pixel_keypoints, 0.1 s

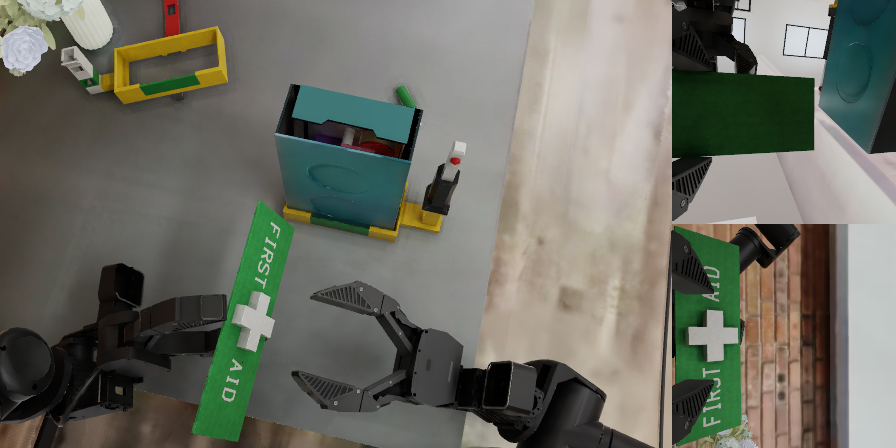R -33 116 704, -92 -31 -26, 22 -92 31, 80. L -95 100 704, 91 -26 -33, -41 -37 -83, 80. Camera 901, 0 -31 -95

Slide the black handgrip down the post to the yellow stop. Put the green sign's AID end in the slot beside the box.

R557702493445728492468591492 L320674500389623508431655493
